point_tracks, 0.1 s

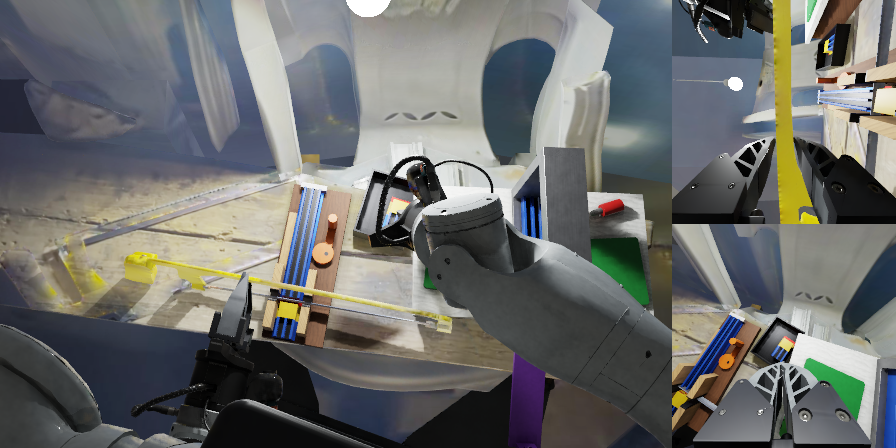R 104 -7 900, -11 -15 98, 97 -24 7, 0. L -119 79 867, 22 -92 32, 0 33 94, 22. Camera 992, 0 -29 -96
0: (436.2, 233.7, 0.782)
1: (406.2, 220.8, 0.900)
2: (420.5, 217.2, 0.901)
10: (218.9, 377.8, 0.828)
11: (246.4, 289.3, 0.886)
12: (242.0, 281.2, 0.847)

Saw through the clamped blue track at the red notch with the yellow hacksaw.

0: (436.2, 233.6, 0.782)
1: (406.1, 220.7, 0.900)
2: (420.4, 217.1, 0.901)
10: (214.3, 375.3, 0.828)
11: (240.5, 284.7, 0.876)
12: (238.3, 280.9, 0.857)
